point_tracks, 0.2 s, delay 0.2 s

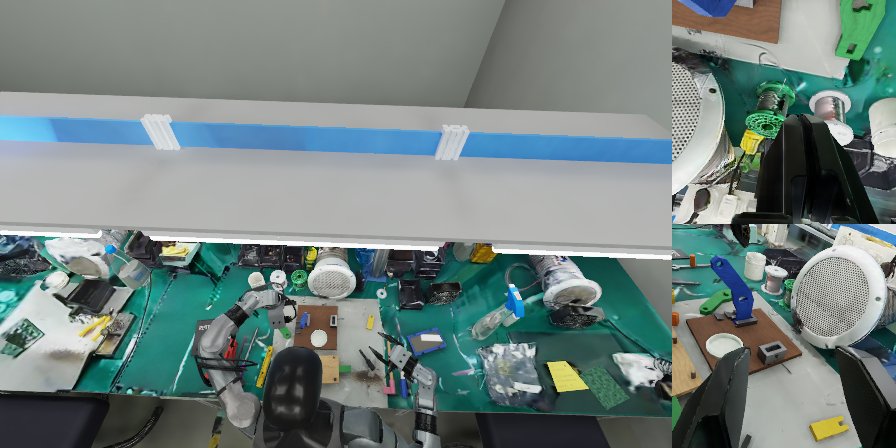R 130 377 866, -77 -40 50, 59 -73 33, 46. L -191 281 988, 8 30 95, -99 12 4, 0. Camera 1090, 2 -64 -76
0: (410.3, 366.2, 0.806)
1: (370.8, 350.6, 0.856)
2: (381.9, 332.7, 0.877)
10: (274.1, 299.6, 0.874)
11: (281.0, 301.0, 0.989)
12: (286.4, 300.4, 0.988)

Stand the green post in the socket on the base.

0: (410.3, 366.2, 0.806)
1: (370.8, 350.5, 0.856)
2: (381.8, 332.8, 0.877)
10: (269.7, 302.2, 0.867)
11: (272.6, 305.7, 0.982)
12: (290.4, 297.7, 0.982)
